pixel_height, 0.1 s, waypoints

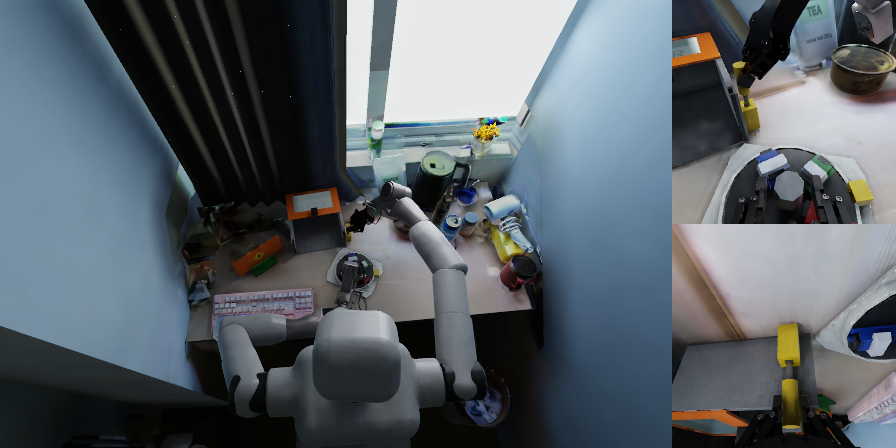R 24 1233 697, -58 81 0, 0 0 -100, 16. L 41 1277 553, 24 39 89, 97 -1 -26, 43. Camera 1335, -2 87 50, 100 2 0

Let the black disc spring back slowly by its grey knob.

R350228093500500501484 L355267059500499500501
